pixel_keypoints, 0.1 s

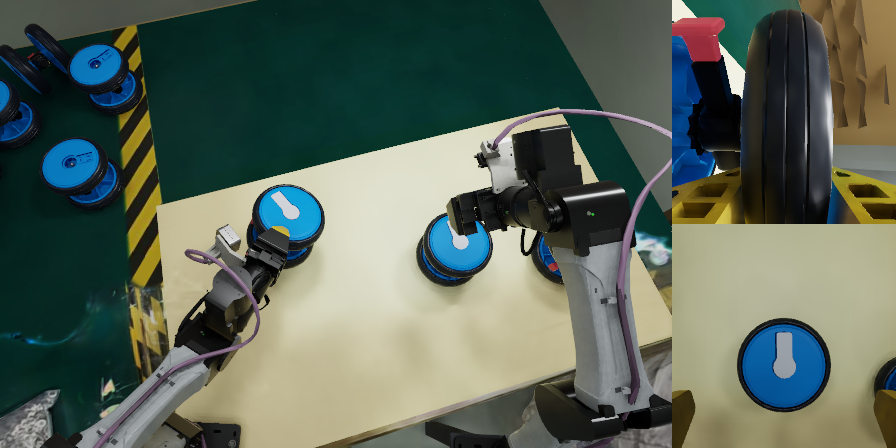R 249 -32 715, -10 -8 99, 96 -26 7, 93. L -105 25 812, 37 -72 59, 30 -51 -80, 33. Camera 956, 0 -36 -93

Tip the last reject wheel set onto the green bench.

R689475500617485500683457500 L436635452463543469459549437
